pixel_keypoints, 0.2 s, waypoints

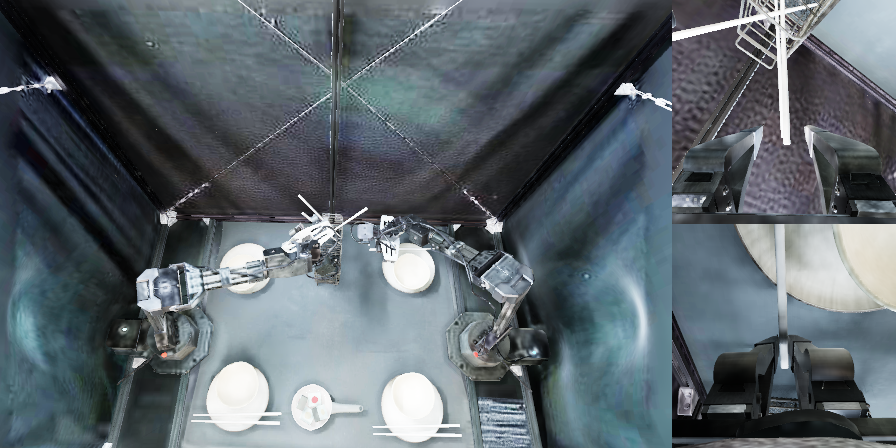R 140 84 1289, -32 40 86, 0 91 -42, 6. L -82 -5 1128, -3 -44 90, -85 48 21, 39. Camera 1248, 2 -45 -89

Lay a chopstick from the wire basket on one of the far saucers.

R556519506540537503540543506 L471526498463506499483488497
